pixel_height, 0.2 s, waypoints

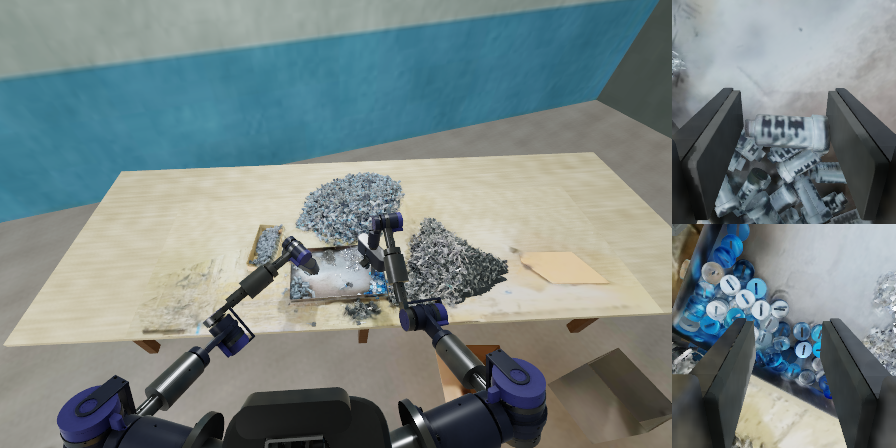R 129 1133 743, 0 100 1, -58 -1 82, 29. L -152 1177 769, 12 96 24, 86 2 -51, 37. Camera 1252, -1 75 67, 100 2 0

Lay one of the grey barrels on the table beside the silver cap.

R370269120500499500499 L307271075499497500497
